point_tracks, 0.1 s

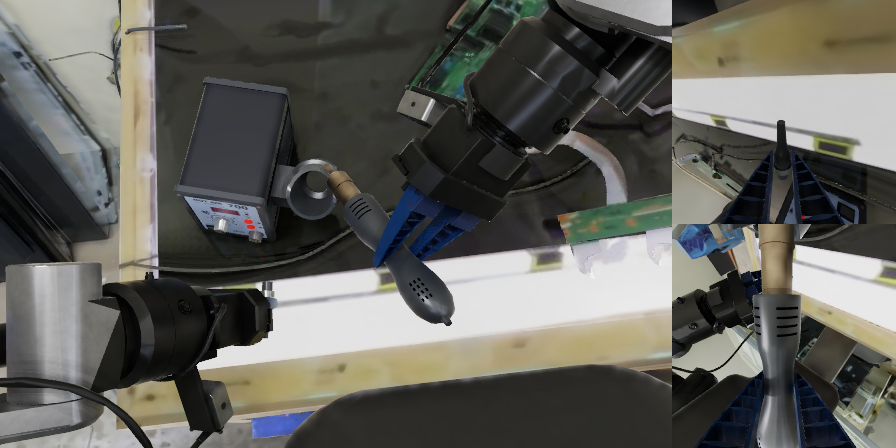R 55 32 540, -57 72 39, 72 22 66, 26. L -85 92 682, 46 3 89, -89 7 45, 16. Camera 720, 0 -32 -95
0: (481.9, 159.3, 0.493)
1: (378.5, 254.0, 0.525)
2: (411.0, 262.9, 0.555)
10: (193.9, 313.1, 0.575)
11: (250.3, 302.7, 0.690)
12: (276.2, 302.4, 0.673)

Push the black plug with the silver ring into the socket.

0: (461.8, 166.9, 0.478)
1: (353.5, 255.4, 0.514)
2: (368.9, 264.3, 0.525)
10: (166.9, 292.3, 0.598)
11: (239.8, 282.9, 0.704)
12: (252.3, 282.8, 0.693)
